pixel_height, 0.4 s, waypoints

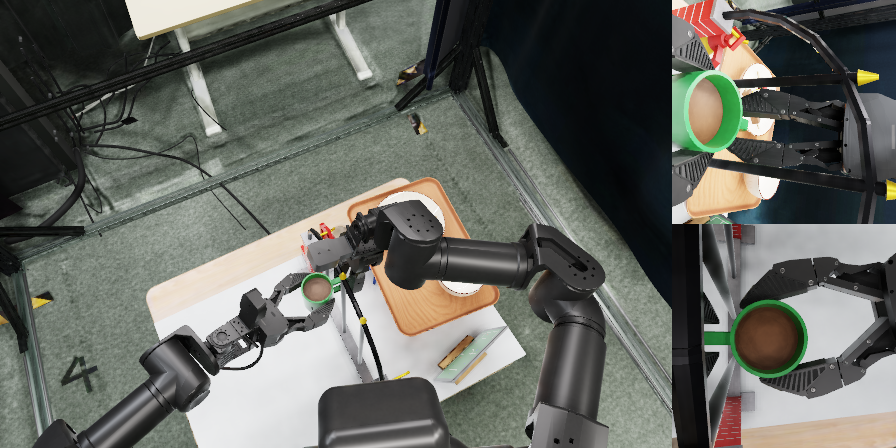R -6 1109 402, -23 97 -11, -42 0 91, 27. L -56 1109 382, 72 36 60, 64 0 -77, 68. Camera 1359, -2 90 44, 100 2 0

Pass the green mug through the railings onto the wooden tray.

R344281251500500500473 L323289250500500500459
